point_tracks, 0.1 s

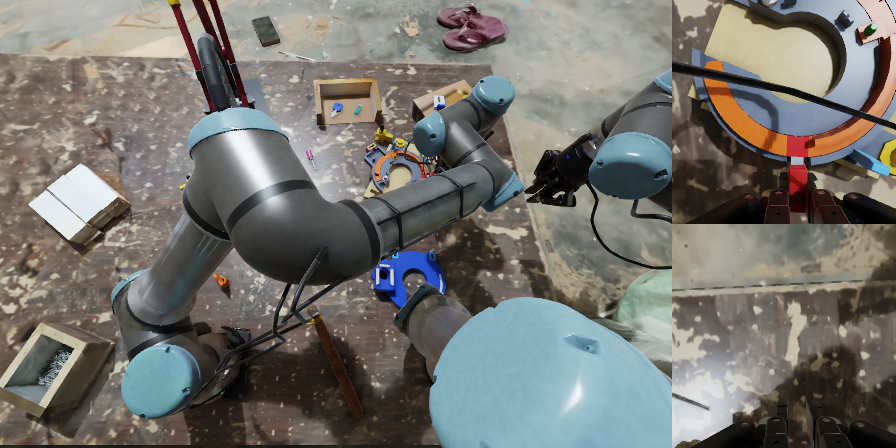R 456 -68 639, -2 36 93, -4 93 -36, 19. L 295 -137 812, -1 35 93, 7 -93 36, 15. Camera 780, 2 -36 -93
0: (576.6, 165.9, 0.527)
1: (531.6, 187.3, 0.646)
2: (535.2, 202.3, 0.632)
10: (453.1, 153.1, 0.700)
11: (436.0, 172.3, 0.819)
12: (436.8, 182.6, 0.806)

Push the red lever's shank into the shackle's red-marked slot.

0: (576.7, 165.8, 0.527)
1: (531.6, 187.2, 0.646)
2: (535.2, 202.3, 0.632)
10: (452.6, 151.4, 0.703)
11: (435.7, 172.9, 0.819)
12: (436.4, 178.8, 0.812)
